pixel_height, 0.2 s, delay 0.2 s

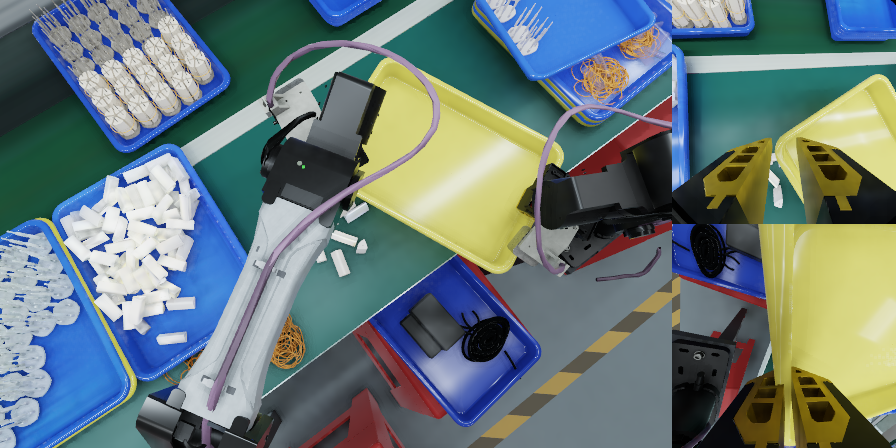R 305 656 177, -21 97 14, -83 -25 49, 4. L -23 589 246, -11 85 51, 86 -18 48, 25. Camera 744, 1 97 23, 100 -1 0

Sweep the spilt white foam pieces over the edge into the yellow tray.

R528209090501499501496 L317150155500500500499
